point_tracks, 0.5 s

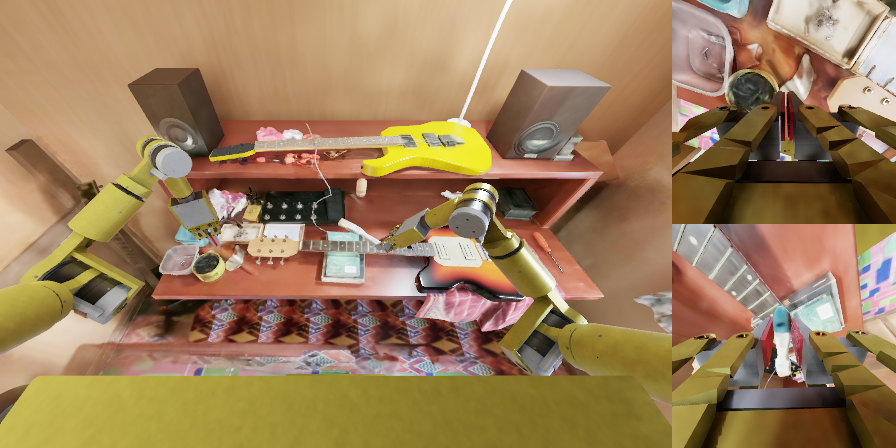R 152 66 760, -41 34 85, -60 60 -53, 19. L -409 61 776, 0 66 75, 91 -32 28, 2. Base. Head 0 49. Camera 752, 0 -66 -75
0: (405.7, 232.7, 0.658)
1: (384.5, 240.1, 0.770)
2: (378.8, 247.8, 0.749)
10: (199.9, 217.9, 0.686)
11: (219.0, 240.8, 0.779)
12: (212.3, 242.9, 0.773)
base: (0.000, 0.000, 0.000)
head: (0.000, 0.851)

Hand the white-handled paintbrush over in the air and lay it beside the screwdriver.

0: (450.0, 227.2, 0.671)
1: (424.2, 234.7, 0.785)
2: (418.9, 240.5, 0.768)
10: (180.7, 222.1, 0.719)
11: (201.0, 243.6, 0.812)
12: (195.0, 245.4, 0.807)
base: (0.000, 0.000, 0.001)
head: (0.000, 0.849)
